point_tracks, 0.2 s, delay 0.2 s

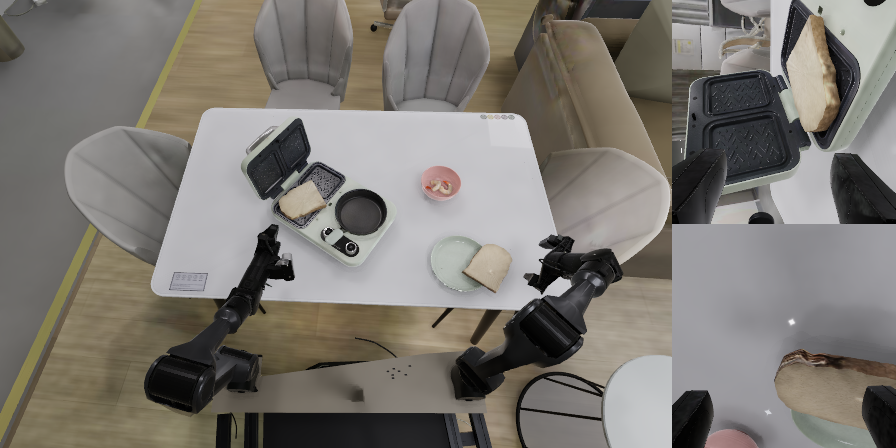R 548 101 967, -6 7 100, -54 83 -9, 83. L -166 37 967, 23 -67 70, -4 72 70, 54. Camera 1035, -2 -47 -88
0: (569.1, 263.0, 0.847)
1: (546.9, 245.3, 0.971)
2: (528.2, 277.3, 0.962)
10: (257.8, 271.2, 0.883)
11: (275.9, 246.6, 0.993)
12: (273.8, 227.9, 0.942)

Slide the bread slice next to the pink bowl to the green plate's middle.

0: (568.9, 262.9, 0.847)
1: (546.7, 245.4, 0.971)
2: (528.0, 277.4, 0.962)
10: (259.2, 271.1, 0.894)
11: (276.8, 248.7, 1.007)
12: (275.5, 229.3, 0.957)
